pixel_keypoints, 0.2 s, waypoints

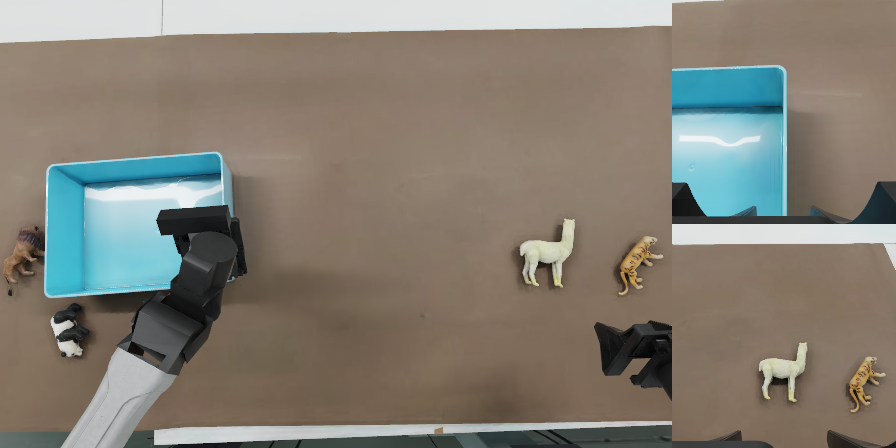R 417 152 621, -3 -65 76, 100 -3 1, 74. L -196 36 745, -9 -58 81, 100 -8 6, 46. Camera 865, -1 -14 -99

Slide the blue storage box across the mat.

R841780500 L382609552408538547374542547
